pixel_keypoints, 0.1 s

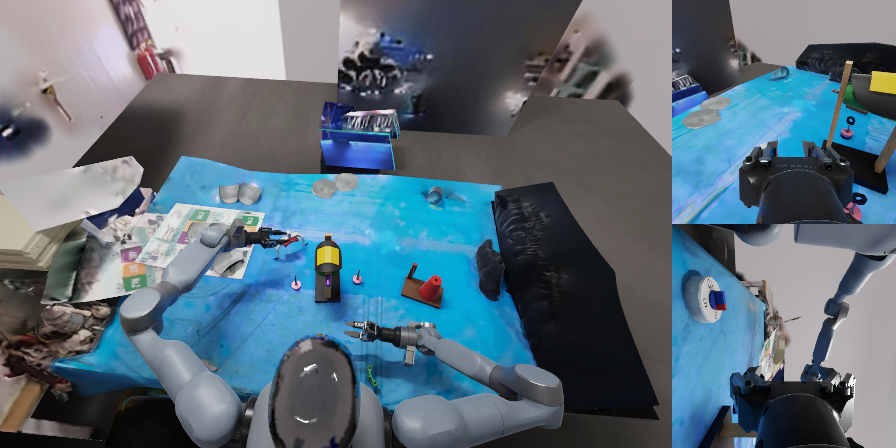R 33 368 1075, -99 -14 7, 3 -61 -79, 88. L -211 55 1278, 78 0 62, 43 72 -55, 40. Camera 1242, 3 -62 -79

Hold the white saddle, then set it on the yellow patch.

R543663500508663504510646496 L422521511451524514446512508
